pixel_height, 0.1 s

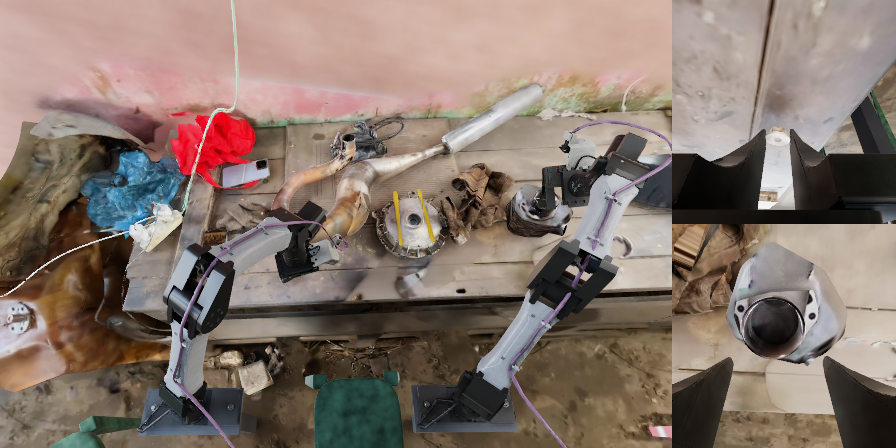R 542 823 544, -5 84 54, 99 -1 10, 84. L -155 956 404, -1 100 -1, 27 -1 -96, 22. Camera 981, -2 86 51, 100 2 0

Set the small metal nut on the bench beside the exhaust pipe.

R555201157500500501501 L286277023500500500478
